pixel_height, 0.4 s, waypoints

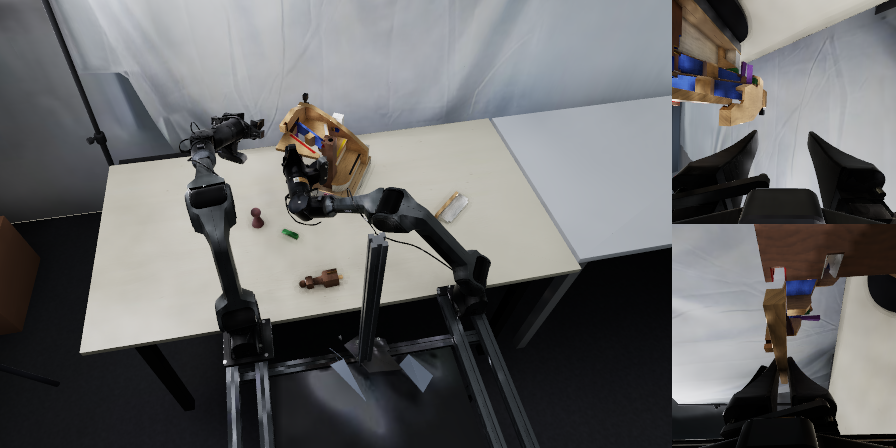R -131 925 1016, -21 -1 98, -1 100 1, 10. L -247 877 1095, 41 31 85, -90 3 43, 61. Camera 1146, 0 78 63, 100 0 0

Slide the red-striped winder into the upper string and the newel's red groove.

R293147218499500499490 L251121269500500500499
